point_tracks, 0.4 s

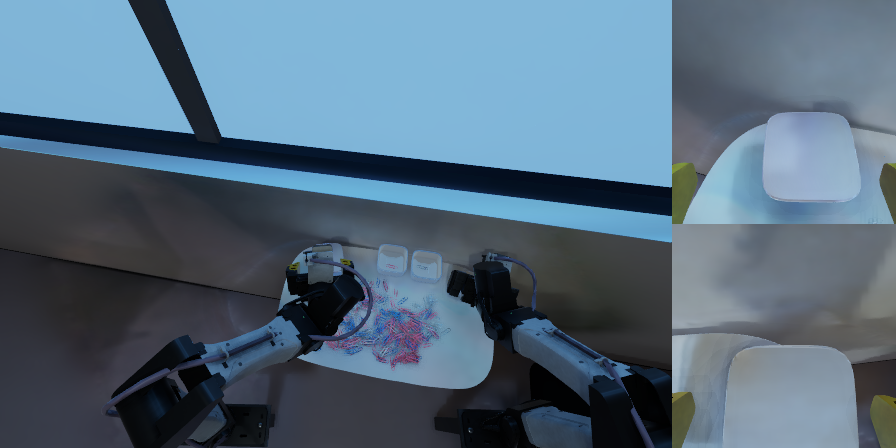R 354 149 891, 20 -17 96, 95 28 -15, 94. L -37 96 839, -7 -53 84, 100 -8 3, 93. Camera 898, -1 -46 -89
0: (489.0, 302.9, 0.775)
1: (456.0, 277.2, 0.899)
2: (502.1, 291.3, 0.882)
10: (321.9, 302.1, 0.738)
11: (344.2, 263.3, 0.841)
12: (295.7, 267.3, 0.837)

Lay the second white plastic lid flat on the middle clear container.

0: (487.7, 307.6, 0.785)
1: (455.1, 283.4, 0.910)
2: (501.2, 297.3, 0.892)
10: (301.0, 311.4, 0.702)
11: (326.6, 270.1, 0.807)
12: (275.6, 274.3, 0.802)
